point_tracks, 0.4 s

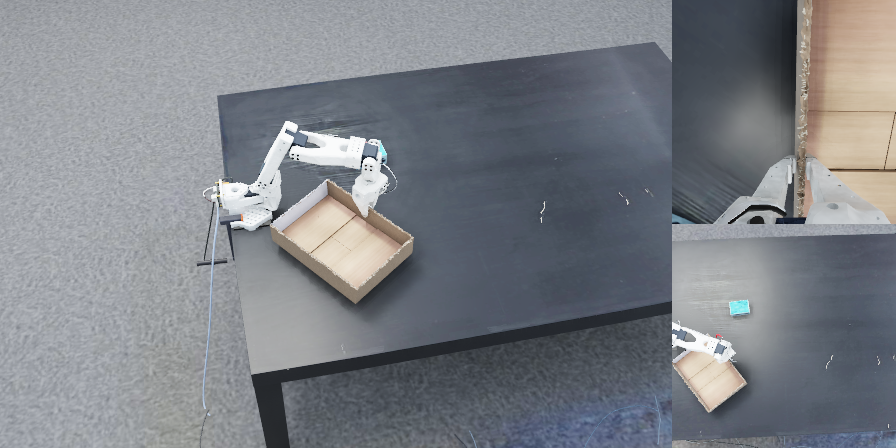R 70 -33 1336, 1 63 78, -68 57 -46, 4. Camera 1066, 0 -64 -77
0: (372.8, 166.5, 1.243)
1: (374.4, 204.6, 1.342)
2: (366.7, 211.2, 1.331)

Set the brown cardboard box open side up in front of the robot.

0: (385.0, 156.6, 1.263)
1: (387.6, 196.1, 1.359)
2: (379.5, 200.2, 1.353)
